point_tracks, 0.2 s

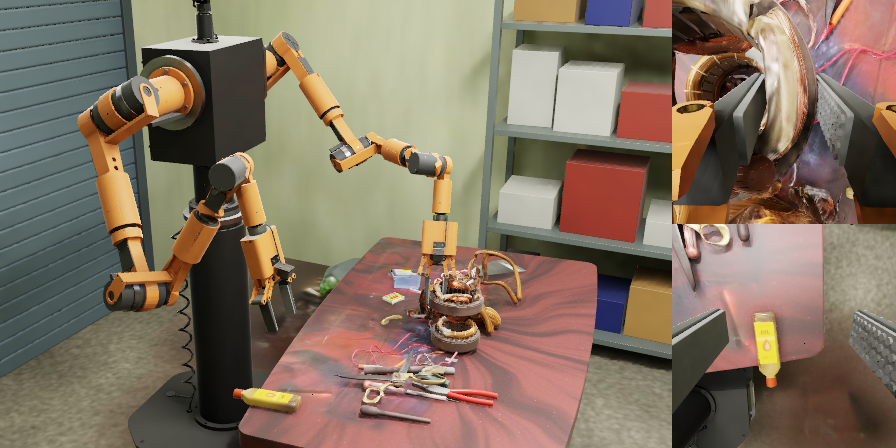R -107 196 1542, 23 94 24, -39 31 -86, 73. L 243 183 1880, -6 100 -2, -99 -6 13, 30. Camera 939, 0 -94 -34
0: (267.2, 266.4, 1.513)
1: (292.7, 312.6, 1.582)
2: (271.7, 332.3, 1.502)
10: (438.5, 249.9, 1.882)
11: (425.1, 298.3, 1.883)
12: (445.8, 299.8, 1.877)

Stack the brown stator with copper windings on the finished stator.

10: (438.5, 249.9, 1.882)
11: (431.3, 298.8, 1.881)
12: (439.5, 299.4, 1.879)
